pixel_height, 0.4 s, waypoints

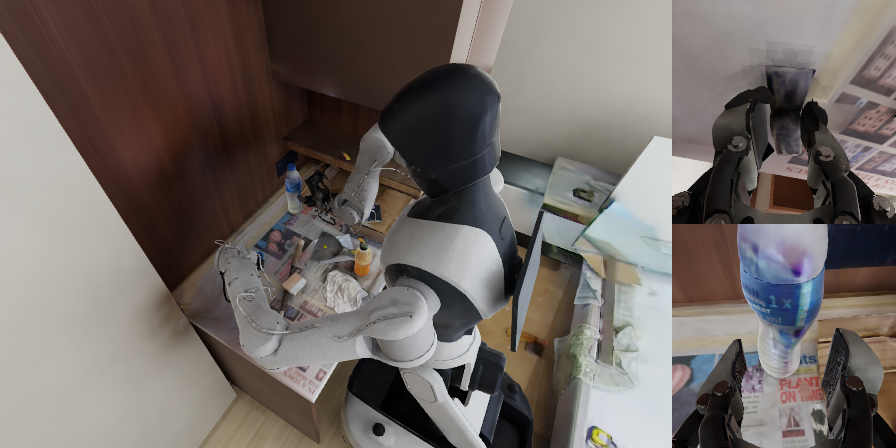R -123 979 1046, -79 20 58, 59 -1 81, 64. L -281 1074 605, 0 100 1, 98 0 -20, 22. Camera 1099, 0 74 67, 100 0 0

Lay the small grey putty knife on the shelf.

R304193120500500500499 L243286106504446504483
